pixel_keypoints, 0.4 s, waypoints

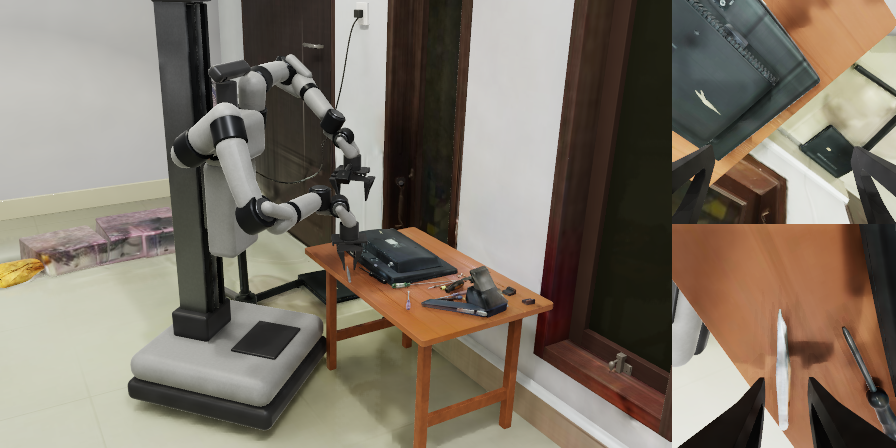R 39 124 1962, 1 94 34, 100 -2 4, 26. L 52 -90 2125, 1 93 37, -95 -11 30, 89. Camera 816, 0 -94 -34

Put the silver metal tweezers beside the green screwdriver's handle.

R513513503503569503522568503 L516404501500456500532460500
